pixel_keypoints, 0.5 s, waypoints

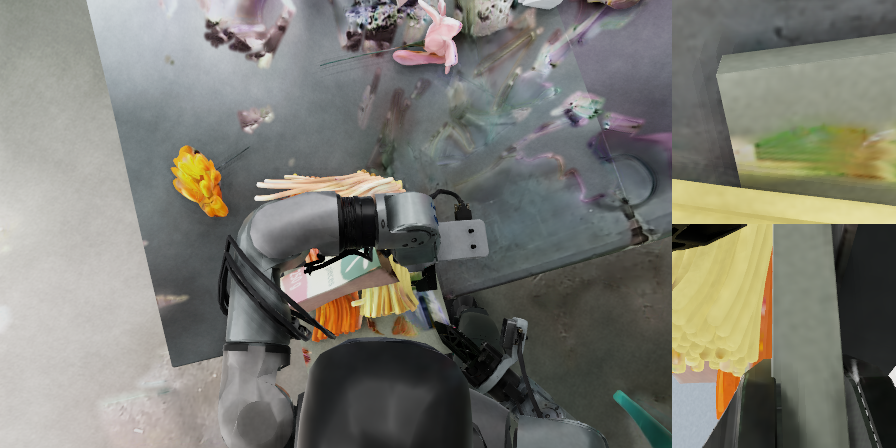R 152 152 817, -73 -66 17, 13 11 99, 13. L 119 42 804, 18 15 97, 10 98 -17, 82. Camera 849, -12 -10 -99

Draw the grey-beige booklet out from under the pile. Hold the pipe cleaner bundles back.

R716724489652637496650636480 L579525497587594495578491498
